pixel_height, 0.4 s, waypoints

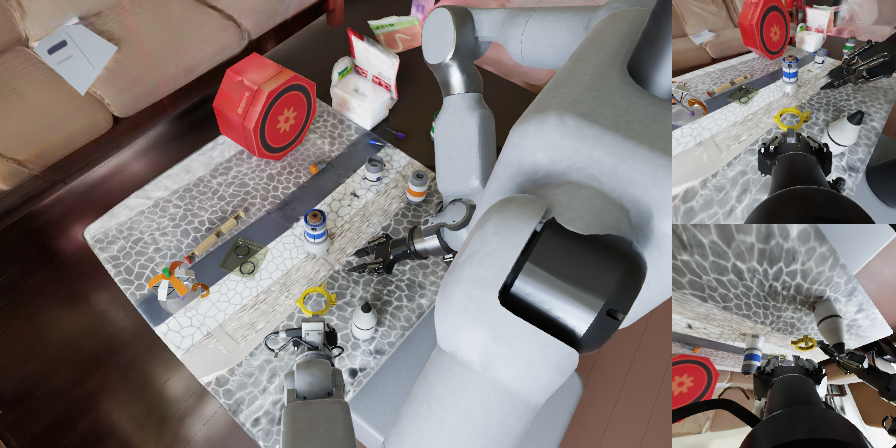R 36 875 507, -76 64 11, -15 0 -99, 30. L -44 939 397, -3 71 71, 100 0 5, 18. Camera 992, 0 82 58, 100 0 0

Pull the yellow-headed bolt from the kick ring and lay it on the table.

R350264117500500500499 L315303061502492501482
